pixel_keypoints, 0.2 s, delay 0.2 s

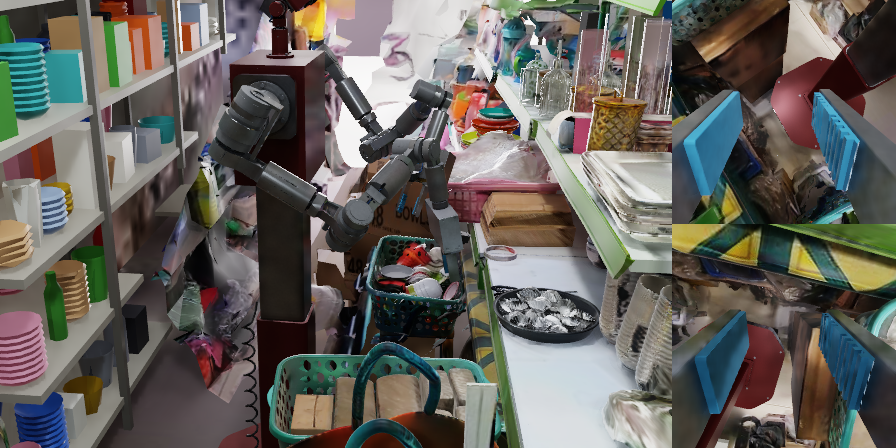R 269 111 1818, 20 91 35, 11 34 -93, 41. L 186 -38 1996, -33 94 -9, -79 -22 57, 41. Base. Camera 792, 0 -94 -34

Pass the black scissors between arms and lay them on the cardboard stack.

R607501500611564498618578502 L587413500563475499581482501 B519505503
